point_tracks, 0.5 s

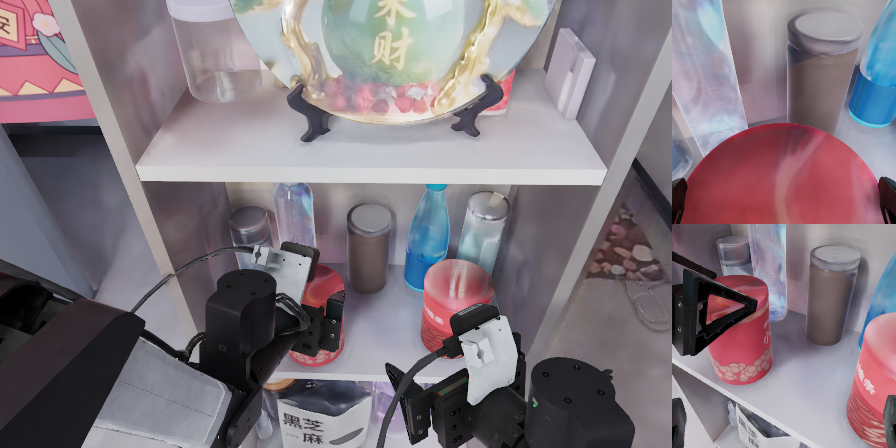R 106 146 530, -46 -35 82, 87 -34 34, 97. L -39 89 639, 33 -34 88, 94 21 -27, 90. Camera 625, -3 -74 -67
0: (512.1, 430.5, 0.432)
1: (386.8, 378.2, 0.510)
2: (471.1, 332.7, 0.550)
10: (266.4, 339.4, 0.533)
11: (345.8, 300.3, 0.624)
12: (270.6, 280.1, 0.654)

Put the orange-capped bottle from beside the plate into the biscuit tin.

0: (511.9, 430.4, 0.432)
1: (386.2, 378.3, 0.510)
2: (471.3, 332.3, 0.551)
10: (269.4, 360.5, 0.542)
11: (339.9, 324.3, 0.641)
12: (272.3, 306.8, 0.665)
